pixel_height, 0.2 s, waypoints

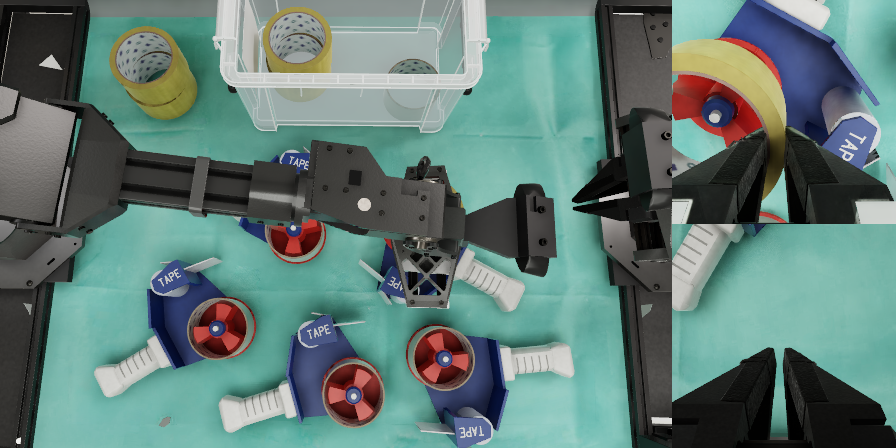R 283 535 126, -50 87 -1, -2 -1 100, 0. L 109 581 80, 20 98 0, -3 1 -100, 6. Camera 687, -1 98 19, 100 1 0

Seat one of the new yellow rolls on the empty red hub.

R583203151500500500500 L419250081501499500494
